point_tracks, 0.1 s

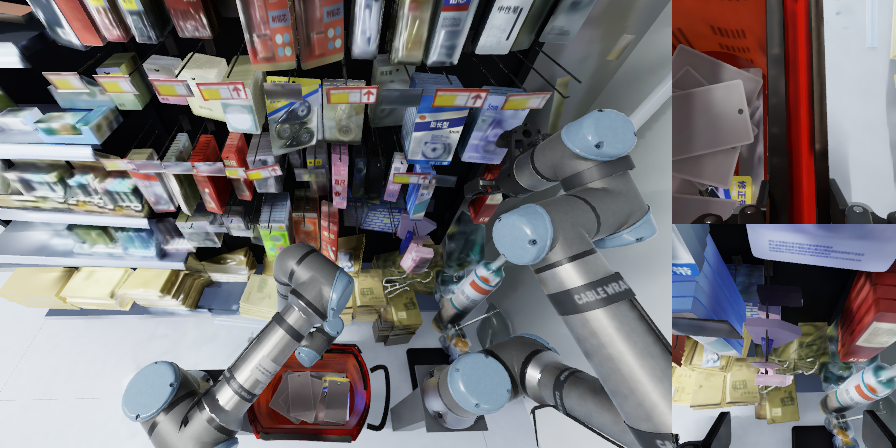R 371 -68 702, -2 19 98, 100 0 2, 88. L -89 551 1252, -27 60 75, 4 -78 63, 42. Camera 1662, 1 -63 -78
0: (516.3, 180.1, 0.584)
1: (463.7, 196.7, 0.700)
2: (506.4, 196.7, 0.703)
10: (322.2, 340.0, 1.162)
11: (316.6, 340.6, 1.272)
12: (315.5, 355.3, 1.233)

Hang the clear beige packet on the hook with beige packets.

10: (321.7, 339.1, 1.165)
11: (315.9, 341.7, 1.270)
12: (315.2, 352.4, 1.241)
